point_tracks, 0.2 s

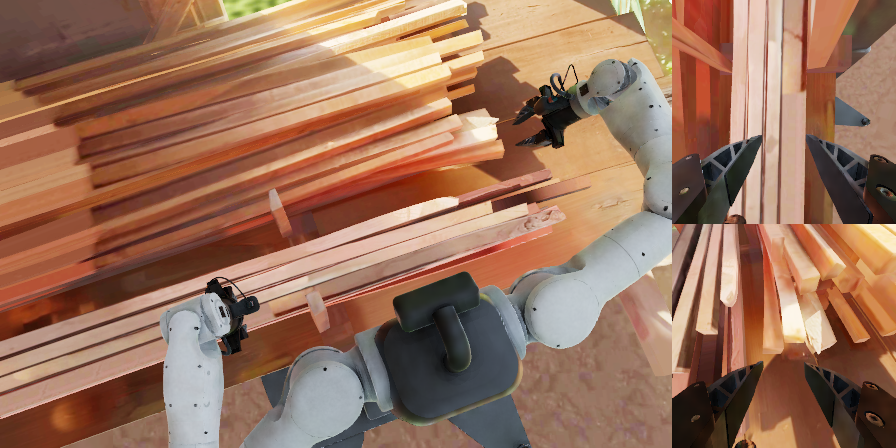R 432 -212 1450, -58 30 76, -11 -95 29, 49. L -209 188 1309, 15 9 98, 34 93 -14, 53. Camera 1514, 0 -25 -97
0: (565.7, 110.2, 1.359)
1: (524.6, 146.5, 1.440)
2: (518.6, 119.5, 1.460)
10: (217.5, 316.9, 1.191)
11: (242.3, 330.2, 1.304)
12: (231.1, 297.3, 1.314)

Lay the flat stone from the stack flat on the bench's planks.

0: (554.6, 91.3, 1.356)
1: (515.1, 127.5, 1.443)
2: (510.5, 100.2, 1.462)
10: (217.5, 316.9, 1.191)
11: (242.3, 330.4, 1.304)
12: (231.0, 297.2, 1.314)
